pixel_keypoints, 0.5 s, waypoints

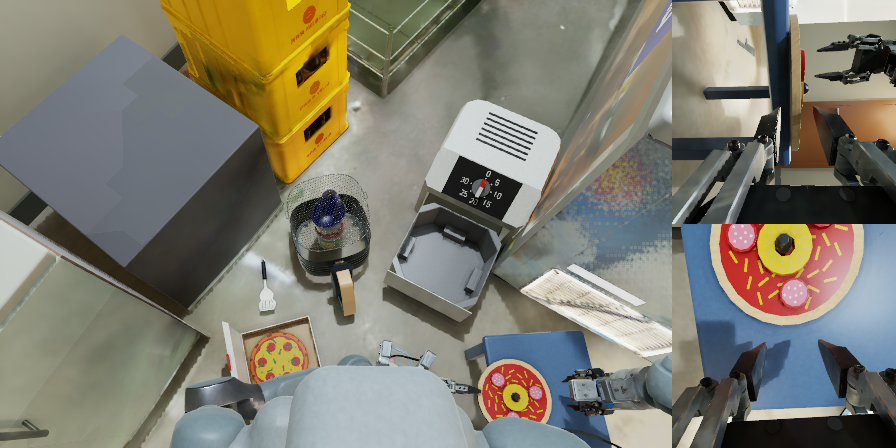R 535 391 1066, -20 37 91, -6 -93 37, 50. L 337 406 1126, 99 12 -5, -1 -37 -93, 30. Camera 1449, -1 -37 -93

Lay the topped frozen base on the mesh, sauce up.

R768749500734779499726727501 L599741500651752500645753499
